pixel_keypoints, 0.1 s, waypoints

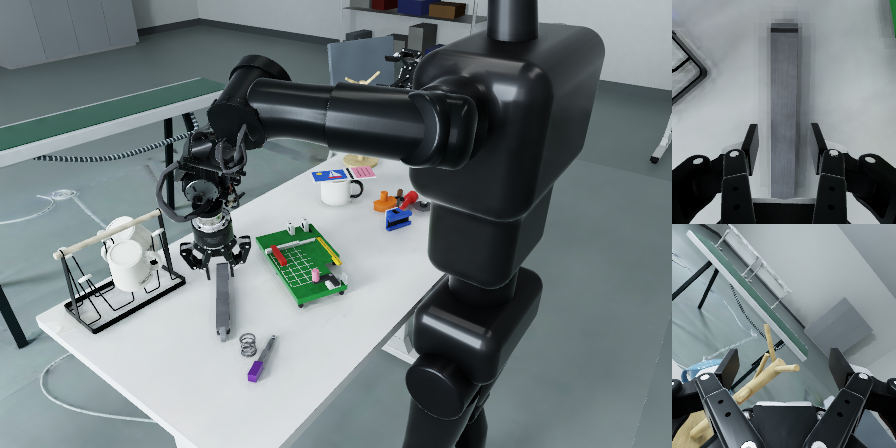R 128 -434 1472, -89 -22 40, 30 -94 17, 87. L -243 102 1082, -5 69 72, 98 -10 17, 45. Camera 704, 0 -86 -52

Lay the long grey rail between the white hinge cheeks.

L380527511403580510370586509
